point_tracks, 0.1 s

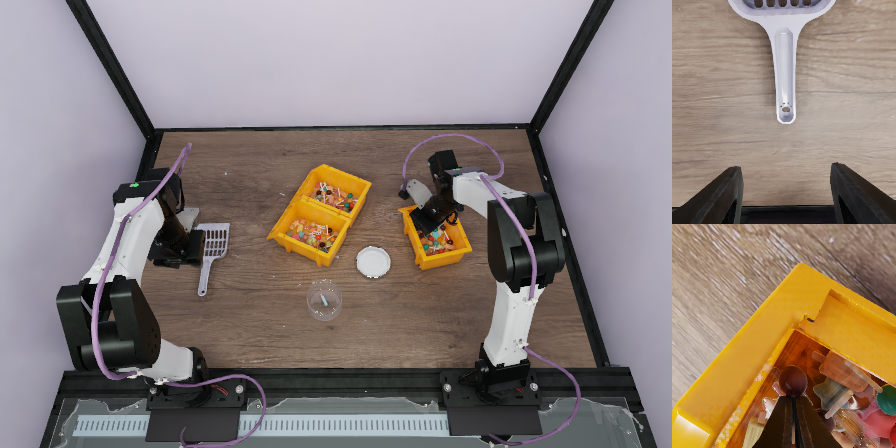R 208 4 1085, -26 38 89, 73 -53 44, 2. L -320 86 924, 1 53 85, 100 -1 0, 45. Camera 965, -1 -52 -86
0: (440.3, 206.0, 0.978)
1: (414.9, 227.9, 1.080)
2: (420.3, 223.4, 1.090)
10: (169.6, 235.4, 0.822)
11: (203.4, 263.5, 0.924)
12: (173.4, 263.9, 0.924)

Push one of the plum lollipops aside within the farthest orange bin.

0: (443.9, 200.1, 0.961)
1: (417.8, 221.3, 1.064)
2: (422.8, 216.9, 1.073)
10: (169.6, 235.5, 0.822)
11: (203.5, 263.5, 0.924)
12: (173.5, 264.0, 0.924)
